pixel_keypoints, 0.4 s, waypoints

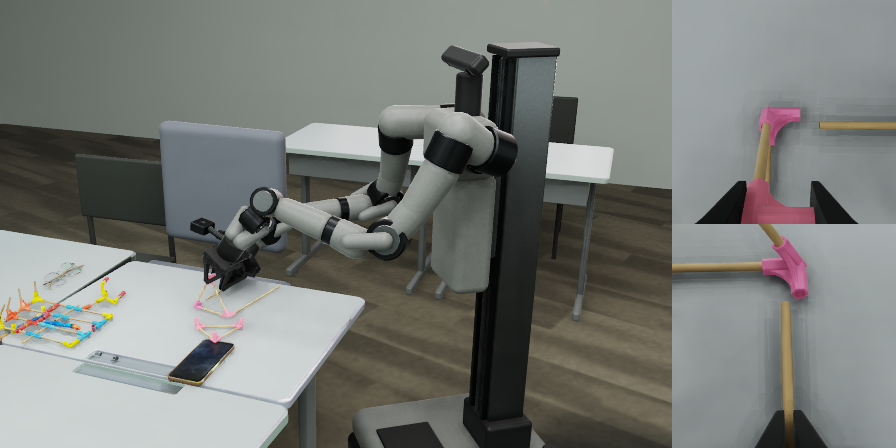R -281 155 1938, -43 76 -49, -86 -17 48, 3. L -293 126 1823, -51 67 55, 51 -28 81, 24. Base. Camera 832, 0 -94 -34

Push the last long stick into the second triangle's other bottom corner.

R409540498389597499384595497 L398529501379576496374580506 B500500500
